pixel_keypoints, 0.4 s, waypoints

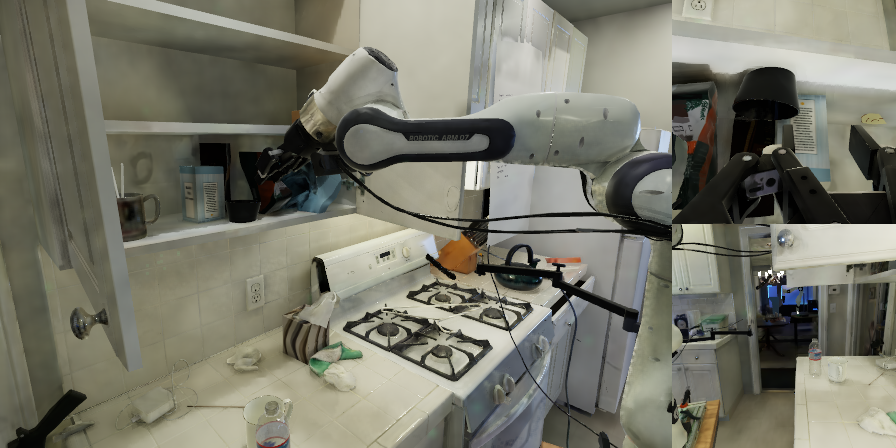R -149 -100 791, -65 51 55, -55 18 -82, 46. Camera 667, 0 -98 -22

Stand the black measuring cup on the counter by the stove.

R446380534427429529407433539
